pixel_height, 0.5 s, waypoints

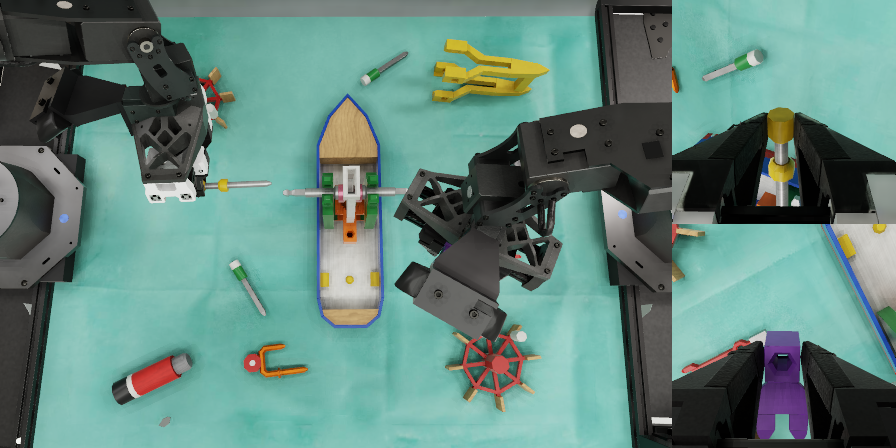R 124 525 64, -11 97 -22, -87 2 50, 17. L -174 547 155, -3 92 -39, -8 39 92, 13. Camera 687, -1 98 19, 100 1 0

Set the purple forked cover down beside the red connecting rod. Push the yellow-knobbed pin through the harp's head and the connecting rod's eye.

R441314147499483502485 L200180148500501498487
